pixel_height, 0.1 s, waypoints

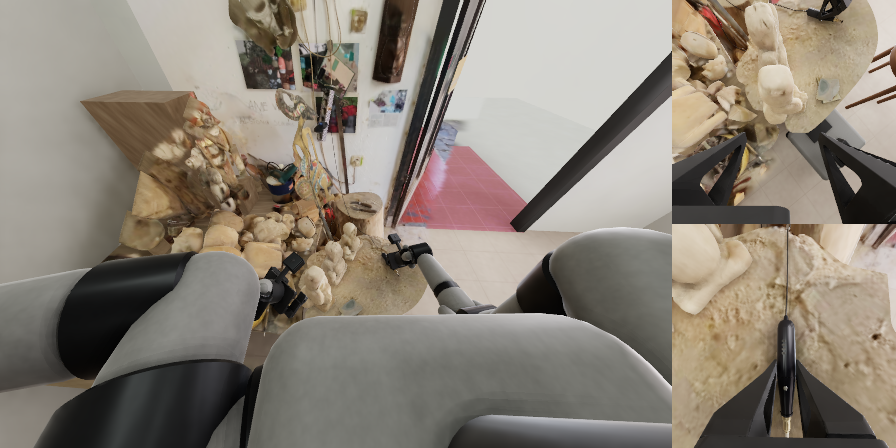R 245 736 475, -24 88 41, 95 12 30, 23. L -126 544 252, 35 84 42, 76 1 -65, 89. Base. Camera 754, 0 72 70, 100 0 0

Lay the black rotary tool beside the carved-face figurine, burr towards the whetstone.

R390262018500500500477 L294290210499499501501 B500500499
